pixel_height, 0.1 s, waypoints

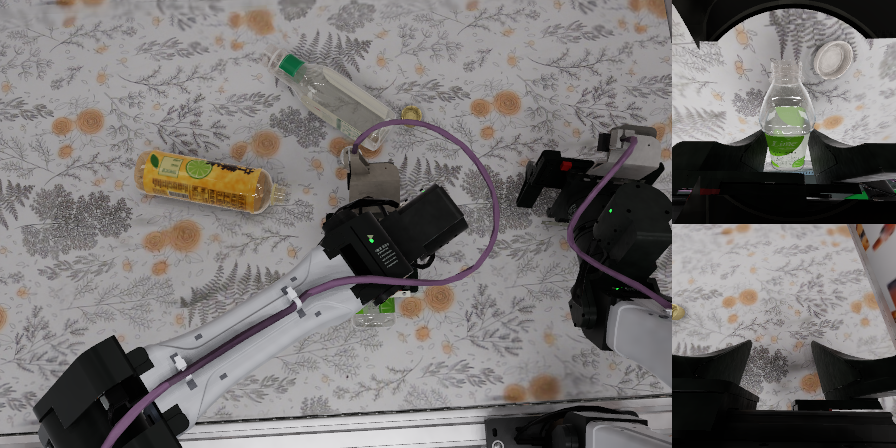R 325 736 217, 8 44 89, 99 2 -10, 94. L 53 737 71, 5 97 23, 100 -6 4, 56. Camera 777, 1 98 19, 100 -1 0

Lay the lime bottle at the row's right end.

R567169042 L365279029497498507494
